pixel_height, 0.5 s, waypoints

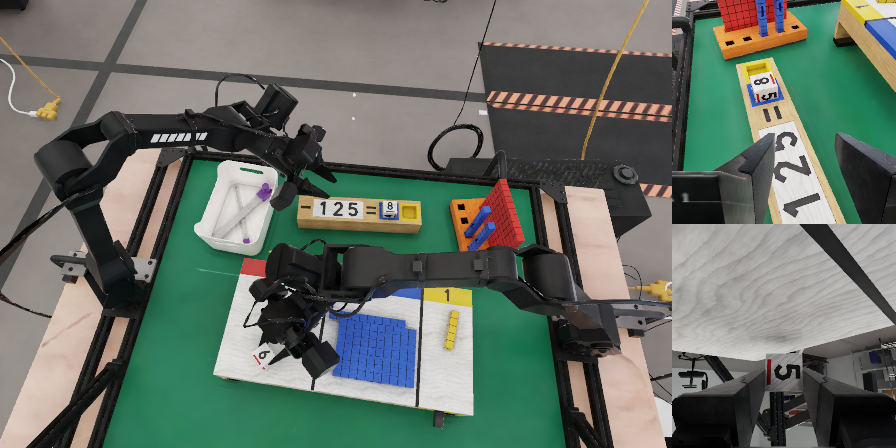R -100 700 109, -59 62 -51, 63 -5 -78, 29. L -6 688 431, 79 54 -29, -34 0 -94, 36. Camera 824, 2 89 45, 100 -2 0

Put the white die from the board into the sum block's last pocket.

R290310136477547471471 L327187136500500500501
